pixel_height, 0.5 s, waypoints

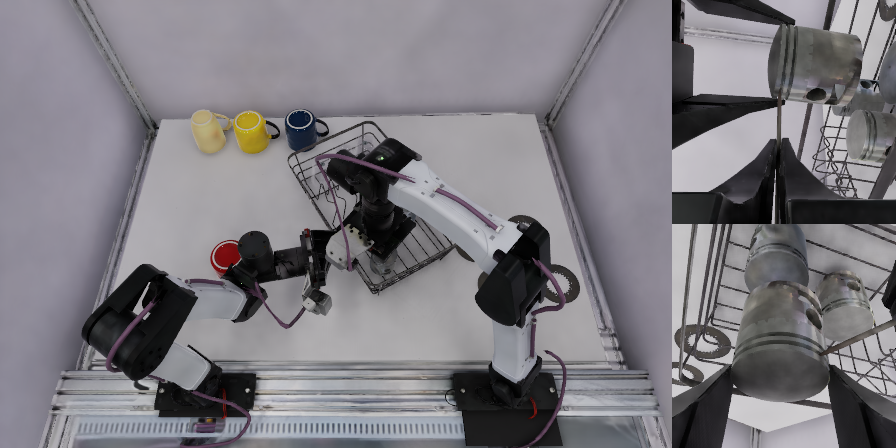R 74 765 431, -1 100 0, -77 -1 64, 59. L -5 768 418, 98 1 19, 2 99 -14, 2. Camera 954, -3 86 51, 100 3 0

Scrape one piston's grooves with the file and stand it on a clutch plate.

R385231188500498500459 L345238185500501500498
